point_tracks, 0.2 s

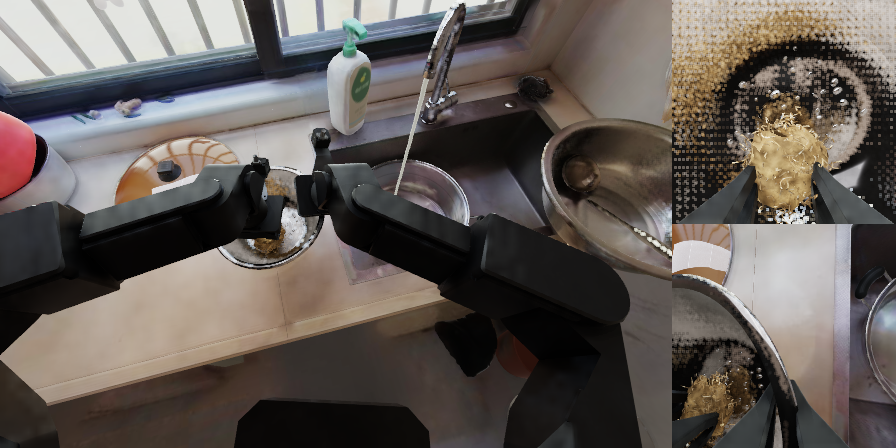R -46 -46 575, -36 5 93, 93 -11 36, 10. L -130 19 570, 10 43 90, 99 2 -12, 37. Camera 811, -2 -47 -88
0: (334.1, 190.5, 0.463)
1: (304.8, 200.8, 0.569)
2: (319.6, 199.5, 0.580)
10: (243.7, 203.0, 0.462)
11: (282.1, 234.4, 0.566)
12: (253.5, 233.6, 0.573)

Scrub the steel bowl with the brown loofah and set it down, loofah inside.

0: (334.1, 190.5, 0.463)
1: (307.3, 200.6, 0.571)
2: (317.3, 199.7, 0.578)
10: (248.7, 206.4, 0.468)
11: (288.6, 235.5, 0.569)
12: (269.1, 235.8, 0.579)
